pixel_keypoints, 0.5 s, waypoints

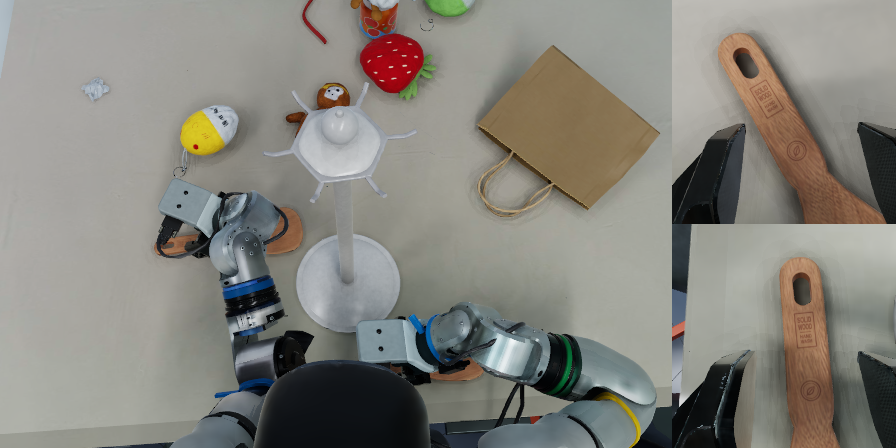R 52 183 825, -58 39 72, -9 -90 42, 50. L -195 10 906, -54 11 83, 35 -87 35, 53. Camera 869, -2 -40 -91

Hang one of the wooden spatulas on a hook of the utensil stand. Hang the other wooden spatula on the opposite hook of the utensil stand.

R600679525541750524536677521 L402482524368483516359556509
